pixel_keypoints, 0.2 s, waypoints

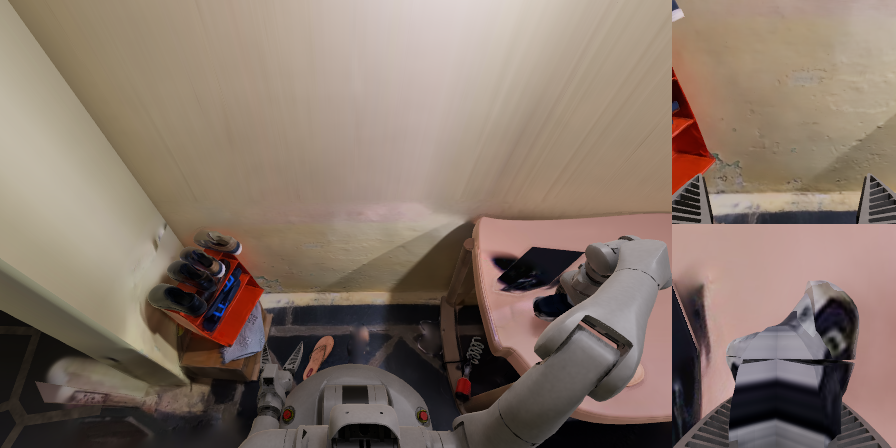R 685 244 910, 28 54 80, 15 79 -59, 68. L -187 434 1100, 3 -47 88, 100 -1 -4, 118. Camera 1655, -3 -66 -75

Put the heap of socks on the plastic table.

R746607511725612505740649509
